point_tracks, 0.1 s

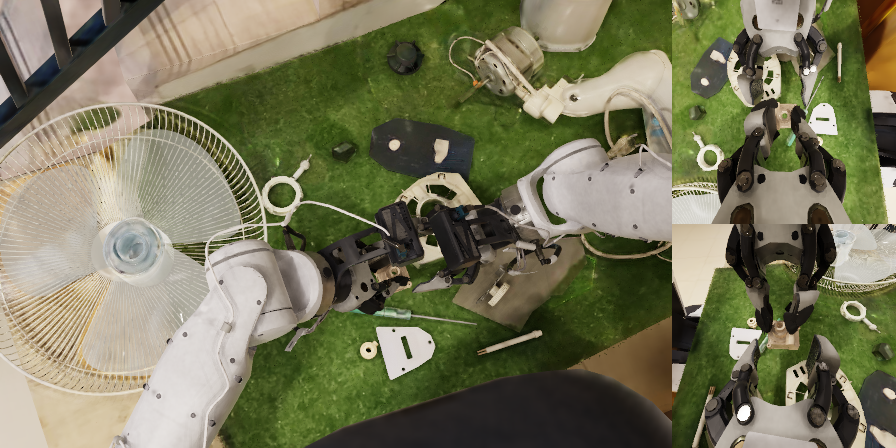R 95 53 1008, -86 41 31, -34 -91 25, 67. L 75 60 984, 68 -6 73, 34 91 -25, 16. Camera 1074, 0 -26 -96
0: (491.7, 227.3, 0.970)
1: (419.8, 294.9, 0.997)
2: (395.9, 234.1, 1.019)
10: (330.0, 281.3, 0.897)
11: (399.5, 284.0, 0.979)
12: (389.2, 257.9, 0.989)

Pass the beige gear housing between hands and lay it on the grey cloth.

0: (483.9, 229.8, 0.969)
1: (412.3, 297.8, 0.995)
2: (388.3, 236.8, 1.017)
10: (330.2, 281.4, 0.897)
11: (397.3, 278.1, 0.981)
12: (391.6, 263.8, 0.986)
